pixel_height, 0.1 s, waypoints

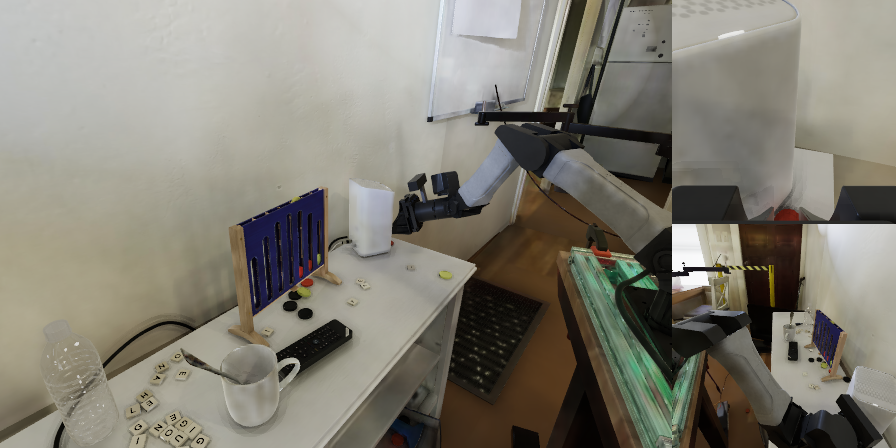R 168 454 961, -84 33 43, 46 1 89, 21. Camera 504, 0 41 91, 100 0 0

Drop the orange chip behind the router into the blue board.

R393235033500499499499
